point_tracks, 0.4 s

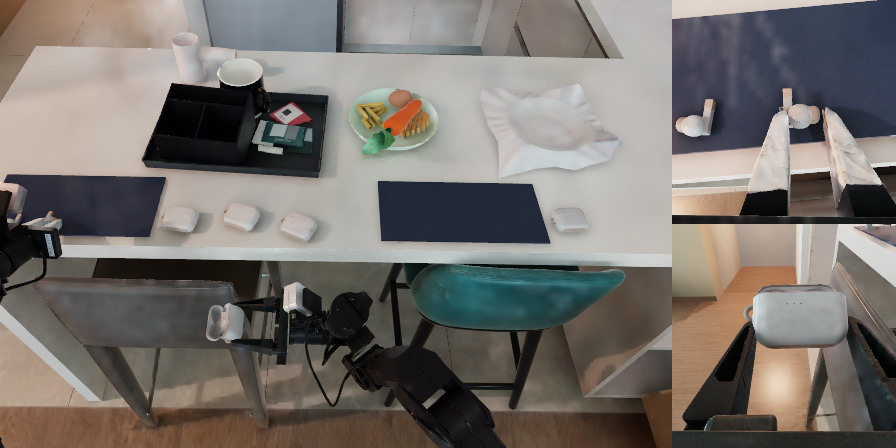R -156 162 819, -99 -5 -11, -2 -79 61, 59. L -509 -2 897, 4 -42 91, 100 7 -1, 23. Camera 751, 2 -61 -79
0: (313.2, 326.8, 0.832)
1: (236.7, 347.7, 0.795)
2: (241.2, 302.6, 0.843)
10: (5.4, 254.7, 0.788)
11: (60.4, 223.7, 0.897)
12: (36.1, 221.8, 0.897)

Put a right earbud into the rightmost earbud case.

0: (313.1, 325.7, 0.829)
1: (237.5, 334.3, 0.804)
2: (239.8, 312.1, 0.828)
10: (-4.0, 267.9, 0.746)
11: (62.9, 244.4, 0.856)
12: (52.8, 241.1, 0.859)
